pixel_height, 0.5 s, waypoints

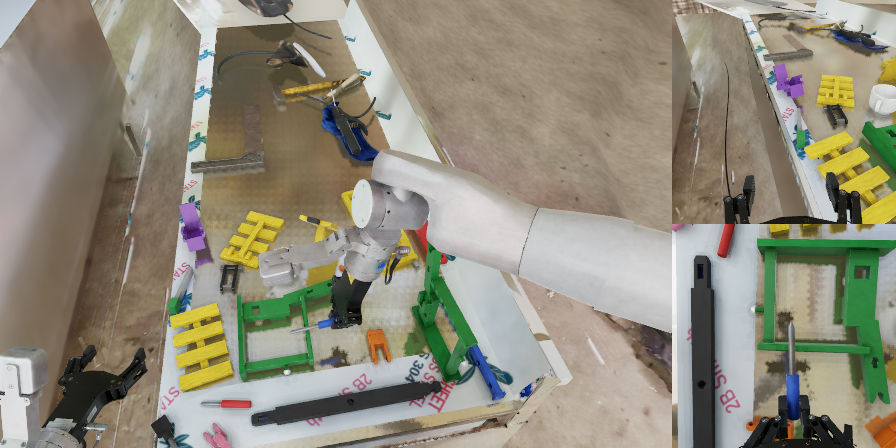R 1 614 362, -27 96 -6, -23 0 97, 11. L -334 603 290, 5 30 95, 100 0 -6, 70. Camera 694, 0 73 68, 100 0 0

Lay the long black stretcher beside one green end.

R347284077501575501489
